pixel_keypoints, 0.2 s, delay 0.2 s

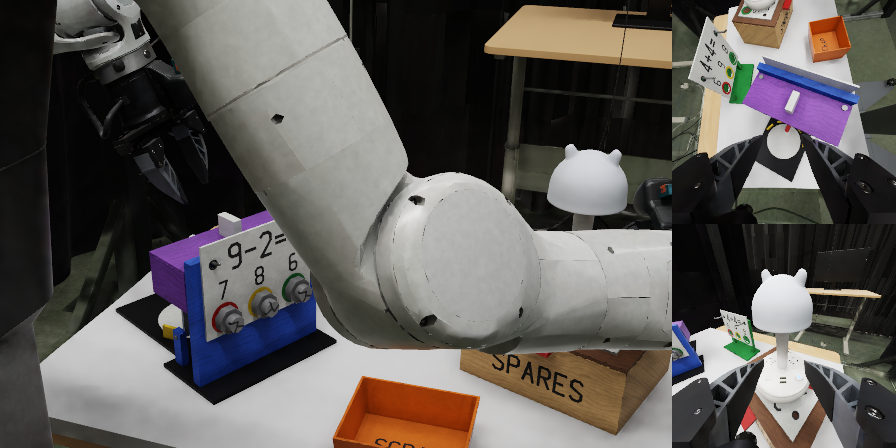R 297 35 916, -9 -8 99, 100 -4 9, 50. L -187 -50 1057, 40 85 33, -38 49 -78, 50. Camera 611, 0 -91 -42

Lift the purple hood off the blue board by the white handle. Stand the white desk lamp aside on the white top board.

R821570500740550500798546500 L337304495352455492387426485
